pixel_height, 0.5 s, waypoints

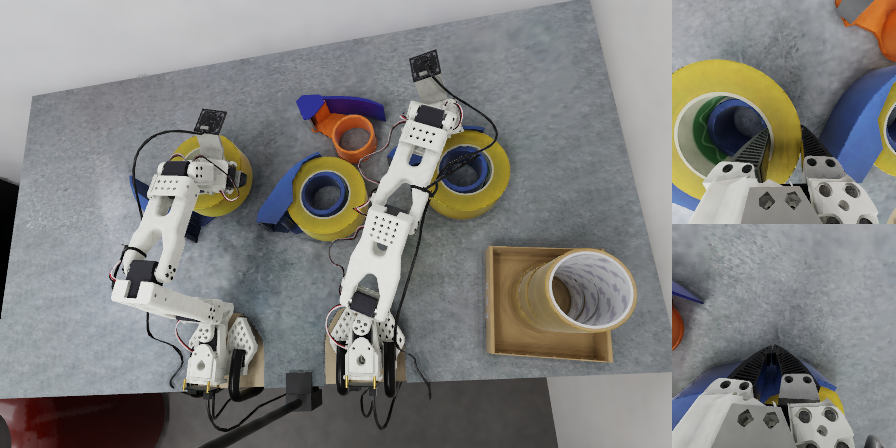R 52 649 330, 15 90 41, 97 -22 11, 0. L -288 625 252, 4 95 30, 97 3 -22, 24. Camera 700, -19 95 25, 98 19 0

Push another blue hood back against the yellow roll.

R455128049500503500500 L238180069499501500476
